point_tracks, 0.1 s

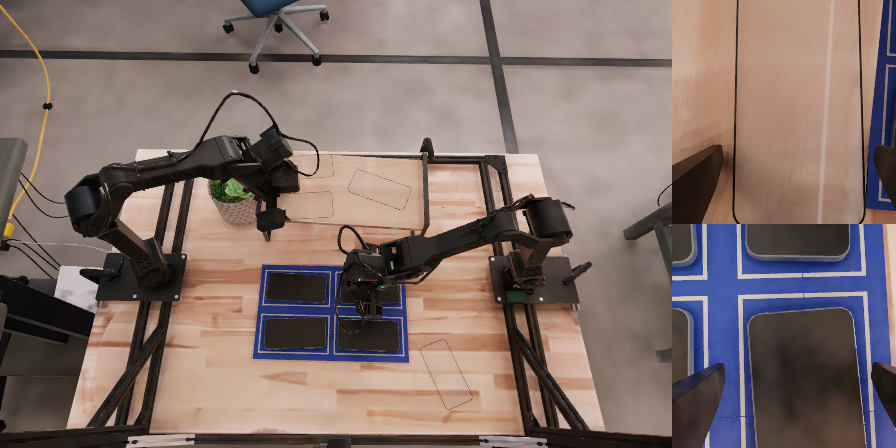R 55 158 1008, -40 37 84, 5 -91 42, 80. L -122 -48 974, 39 36 85, 7 90 -42, 80. Camera 1028, 1 -42 -91
0: (382.3, 274.8, 0.907)
1: (357.6, 307.3, 0.987)
2: (358.8, 268.3, 1.029)
10: (257.9, 181.7, 0.873)
11: (285.8, 223.0, 0.953)
12: (285.1, 186.3, 0.995)

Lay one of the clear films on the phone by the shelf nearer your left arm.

0: (382.4, 274.8, 0.907)
1: (357.7, 307.3, 0.987)
2: (358.8, 268.3, 1.029)
10: (258.1, 182.6, 0.876)
11: (286.1, 223.3, 0.957)
12: (285.2, 187.3, 0.998)
